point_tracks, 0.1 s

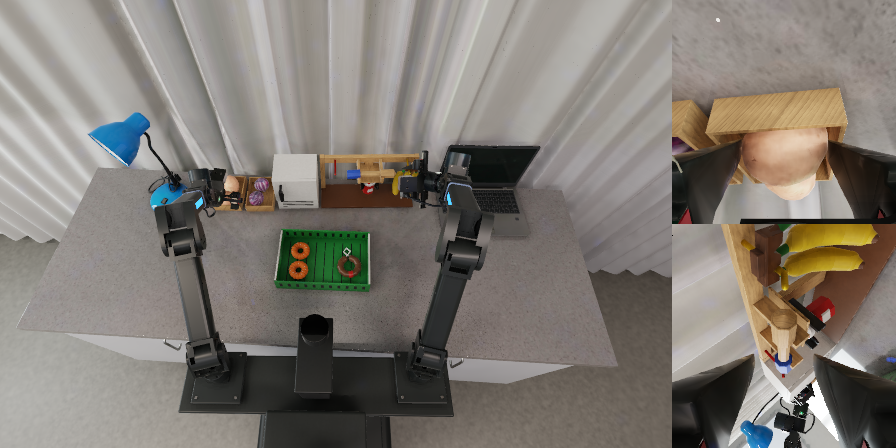R 216 -148 1105, -58 -24 78, 2 95 31, 48. L -396 -90 1276, 8 -6 99, -99 -14 7, 70. Camera 1094, 0 -50 -86
0: (435.9, 182.4, 1.012)
1: (405.5, 165.7, 1.095)
2: (404.6, 187.4, 1.116)
10: (211.8, 198.7, 1.156)
11: (214.1, 197.3, 1.279)
12: (238.1, 200.7, 1.273)

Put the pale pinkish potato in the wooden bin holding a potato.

0: (435.9, 182.3, 1.012)
1: (405.5, 165.7, 1.095)
2: (404.6, 187.4, 1.115)
10: (211.9, 197.8, 1.156)
11: (214.4, 195.9, 1.279)
12: (238.6, 199.4, 1.272)
